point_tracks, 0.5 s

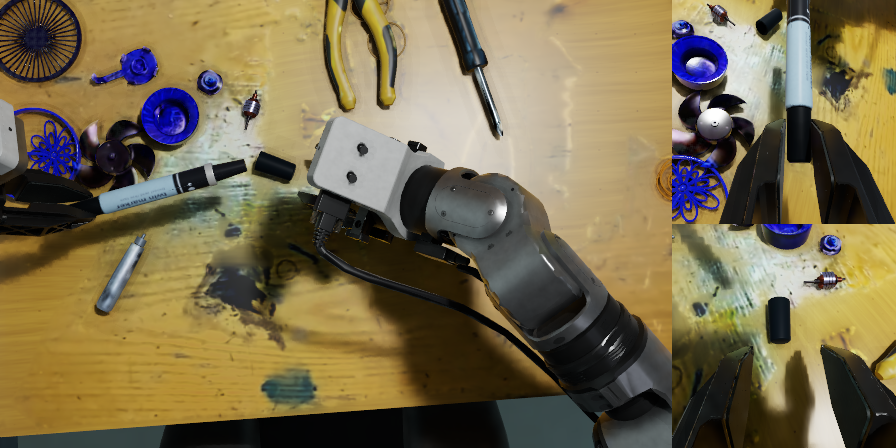R -14 -40 683, -72 -22 65, 35 -93 7, 37. L -191 -13 637, 79 6 61, 25 88 -41, 13. Camera 721, 2 -7 -100
0: (440.3, 203.9, 0.604)
1: (306.4, 206.5, 0.681)
2: (331.4, 140.0, 0.685)
10: (-99.4, 192.0, 0.563)
11: (81.2, 225.8, 0.630)
12: (75.6, 186.6, 0.644)

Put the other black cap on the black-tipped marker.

0: (423.3, 200.5, 0.613)
1: (291.9, 205.5, 0.688)
2: (316.5, 139.2, 0.693)
10: (-99.1, 191.9, 0.563)
11: (80.3, 217.8, 0.633)
12: (76.9, 194.2, 0.641)
